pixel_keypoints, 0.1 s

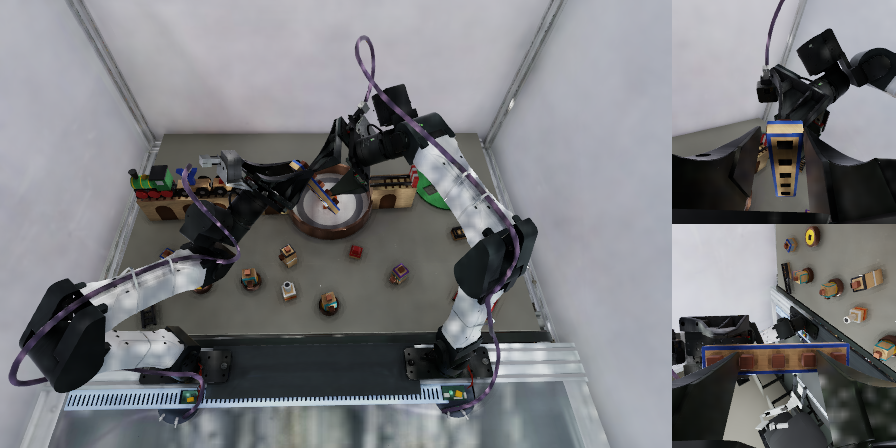R -25 -96 753, -86 20 47, 51 46 73, 78. L -72 -109 704, 65 -76 -2, 55 48 -69, 41. Camera 902, 2 -54 -84

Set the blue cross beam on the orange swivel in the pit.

R542406503482417524497440484 L423491501471432500455413506
